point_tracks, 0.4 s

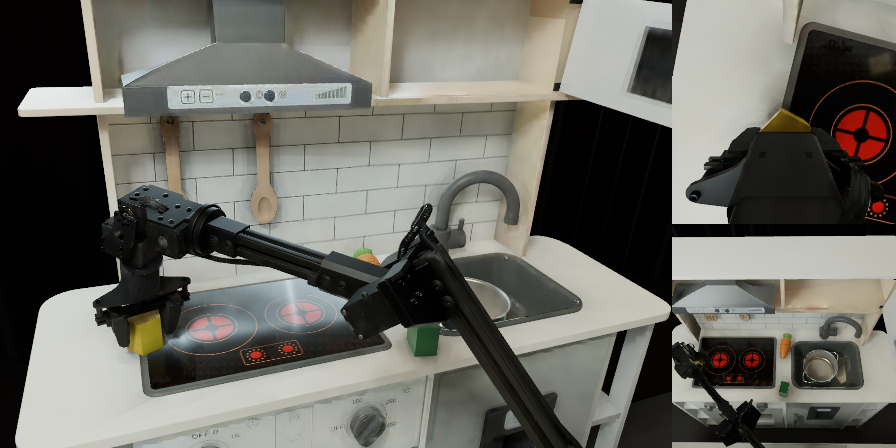R -211 113 618, -17 81 57, 82 -20 53, 39. Camera 446, 4 -92 -39
0: (141.7, 240.3, 0.550)
1: (117.2, 334.3, 0.603)
2: (170.8, 318.3, 0.634)

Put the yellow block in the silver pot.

0: (143.0, 237.8, 0.549)
1: (123.3, 329.9, 0.605)
2: (166.4, 317.3, 0.630)
